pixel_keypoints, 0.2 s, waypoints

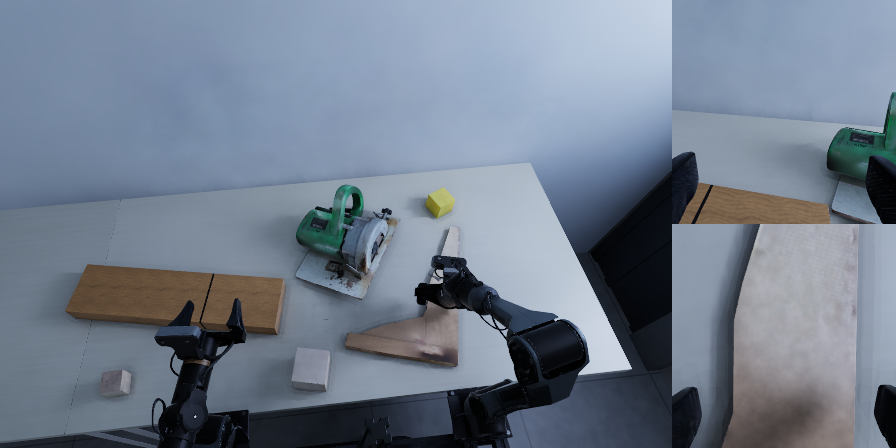R 284 197 1064, 8 29 95, 99 12 -12, 100. L -258 174 844, 4 -77 64, 99 -7 -14, 100. Camera 1053, -2 -55 -83

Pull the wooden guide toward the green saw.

R613605533583607529626618530
